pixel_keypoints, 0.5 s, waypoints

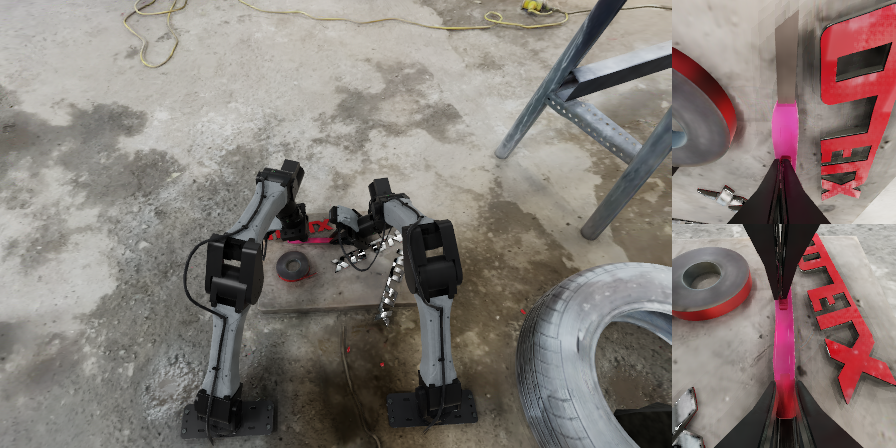R -5 43 1080, -81 35 47, -5 -84 54, 13. L -90 39 1061, 24 55 80, -5 -81 58, 2. Camera 949, 1 -53 -85

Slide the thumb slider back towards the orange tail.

R535501503499529507498518502 L459484507473515508473529503
